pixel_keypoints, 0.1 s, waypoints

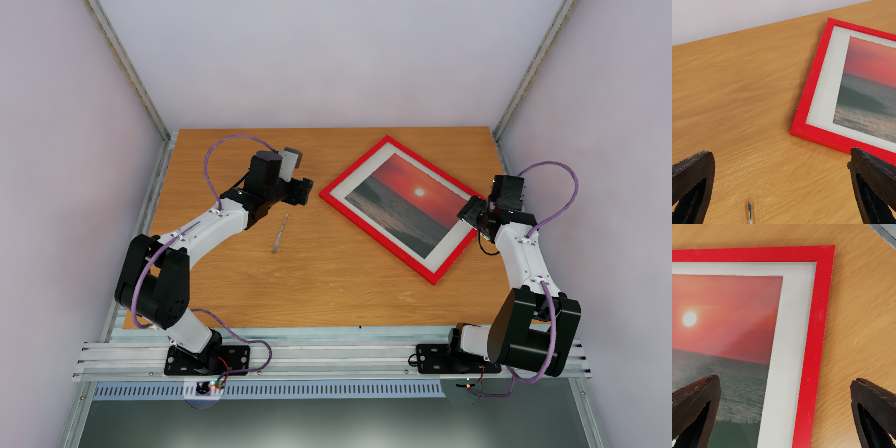R 375 -12 956, 14 -5 99, 79 60 -8, 76. L -106 -116 970, 36 -33 87, 91 31 -26, 79. Camera 948, 1 -51 -86

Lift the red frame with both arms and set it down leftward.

R656484517631467514659497513 L451434527489427521460410520
